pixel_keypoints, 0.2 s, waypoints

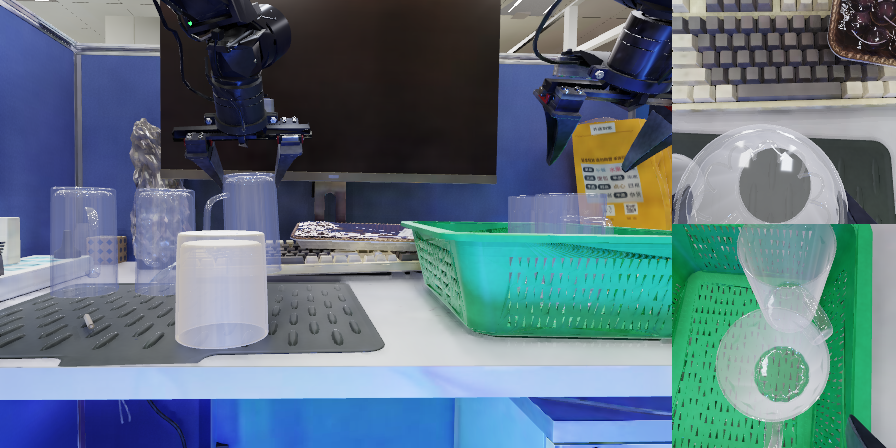R 284 -73 468, -8 76 65, 100 6 4, 87. L -119 -57 577, -4 75 66, 99 -4 10, 71. Camera 119, 1 -100 -4

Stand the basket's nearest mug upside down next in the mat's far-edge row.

R813243496709407497805410497 L407321499437447494384443496
